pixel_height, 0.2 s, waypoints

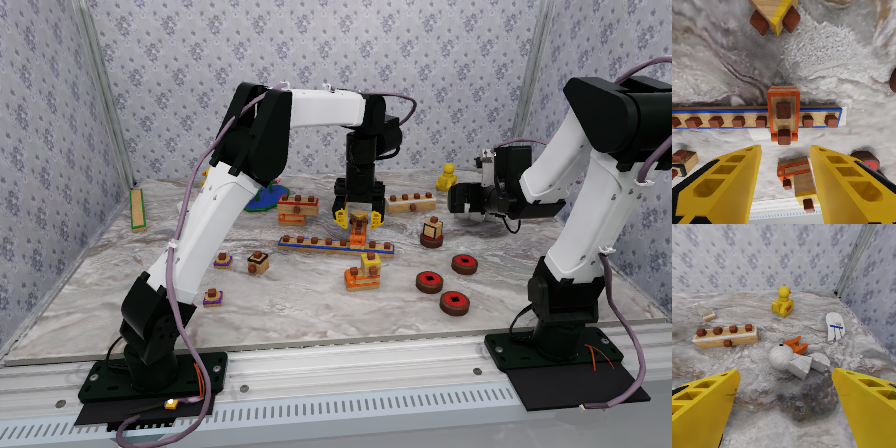R 323 417 844, -2 41 91, 100 -1 2, 93. L 48 434 756, 0 100 -1, 99 0 -14, 48. Camera 510, 0 50 87, 100 0 0

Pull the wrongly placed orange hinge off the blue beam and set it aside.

R478197093 L358226066501500499499
